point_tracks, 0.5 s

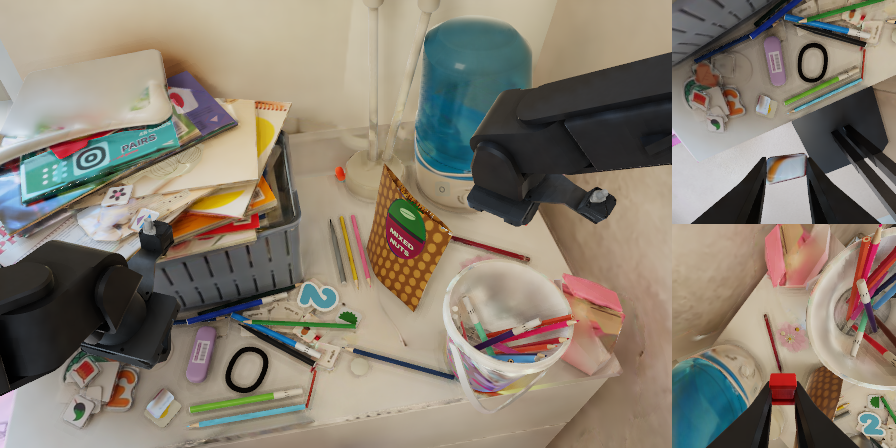R 224 -14 699, 31 45 84, -55 80 -23, 17. L -203 135 620, 7 52 85, 96 19 -20, 30. Camera 765, 0 -63 -78
0: (512.8, 159.4, 0.599)
1: (524.4, 200.5, 0.704)
2: (510.2, 224.2, 0.695)
10: (103.7, 303.9, 0.518)
11: (170.9, 353.1, 0.615)
12: (129.5, 342.3, 0.625)

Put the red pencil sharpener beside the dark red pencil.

0: (536.5, 146.6, 0.644)
1: (547.8, 184.2, 0.747)
2: (542.4, 205.2, 0.738)
10: (106.3, 336.1, 0.546)
11: (166.9, 379.5, 0.643)
12: (135.0, 364.6, 0.655)
